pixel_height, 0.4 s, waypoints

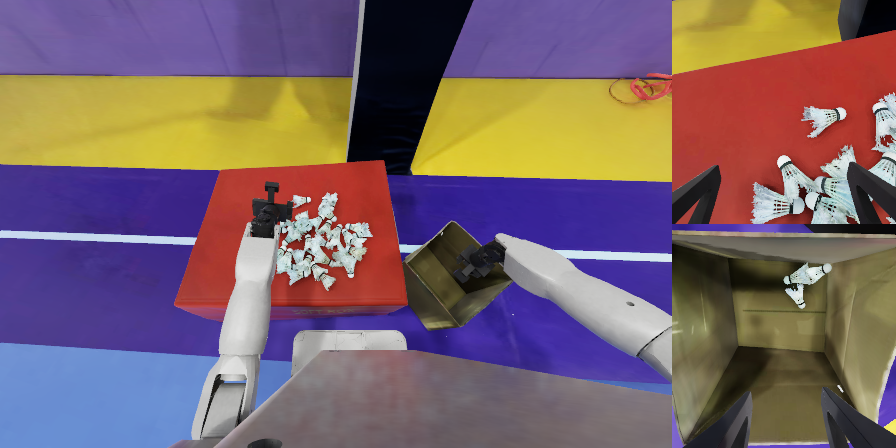R 491 852 238, -2 100 -1, -61 0 80, 47. L -227 721 448, -7 60 80, 99 16 -3, 89. Base. Camera 937, 0 90 45, 100 0 0

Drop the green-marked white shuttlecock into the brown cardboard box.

R427268100508447491501 L276203215500500500501 B500500500
